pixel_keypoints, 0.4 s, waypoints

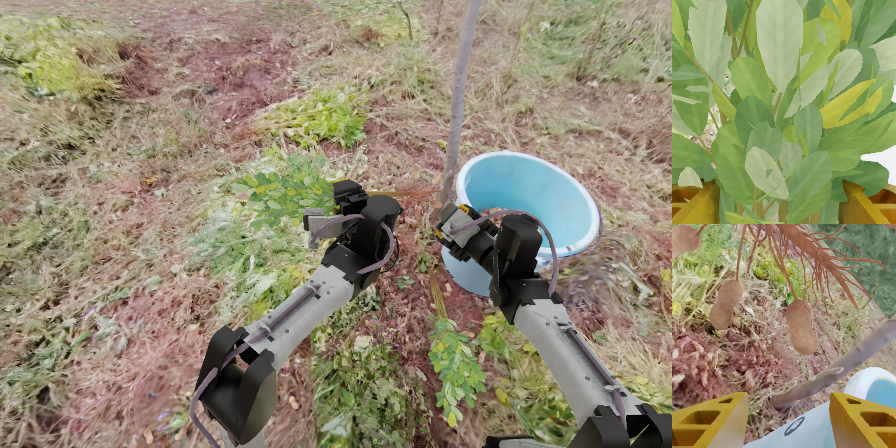R 254 -9 764, -35 -53 77, 62 -75 -23, 41. L 3 -57 741, -40 -60 69, 1 -76 -66, 51. Camera 876, 0 -69 -72

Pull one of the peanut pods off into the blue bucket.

R642523509598490503615463505 L525511498500450516501469481
